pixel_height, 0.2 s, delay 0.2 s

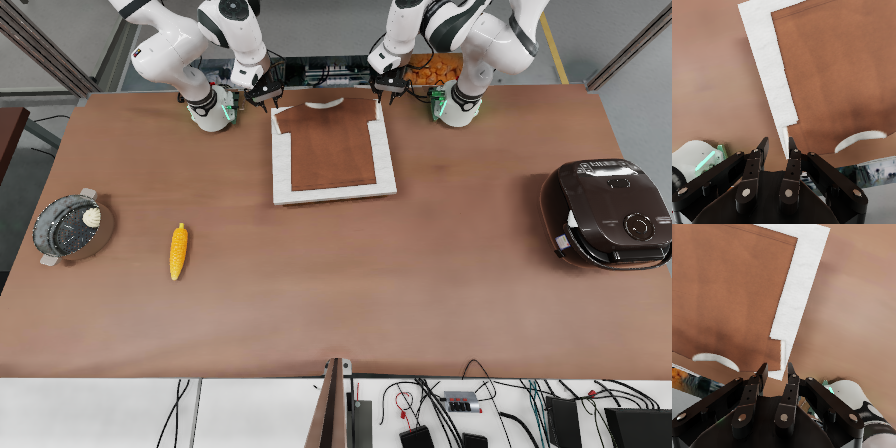R -245 824 732, 2 100 6, -92 4 -38, 36. L 166 834 766, -2 100 2, -98 -2 18, 36. Camera 1052, -1 94 33, 100 1 0

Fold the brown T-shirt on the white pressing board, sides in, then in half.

R268100229495512501501 L383089231499490500501
